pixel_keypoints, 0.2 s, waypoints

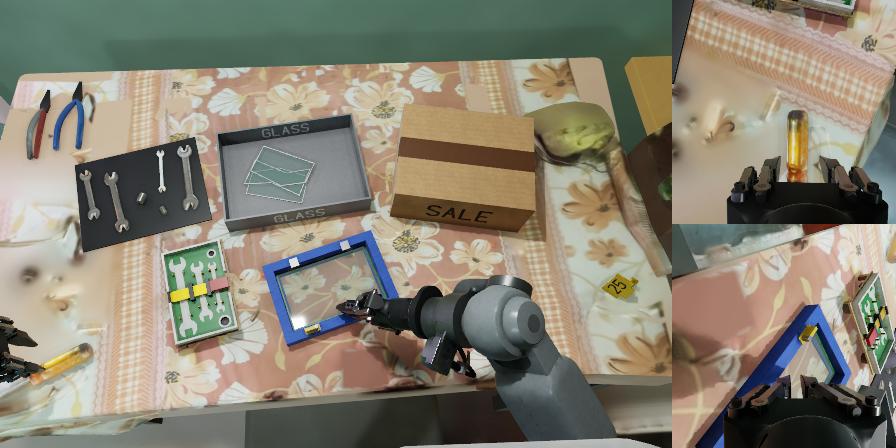R 12 148 888, -66 7 74, -67 -51 -55, 14. L -478 211 812, 11 40 91, 50 77 -40, 46. Camera 916, 0 -41 -91

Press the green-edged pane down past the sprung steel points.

R557624504511627501500617504 L148677500207727499196669501
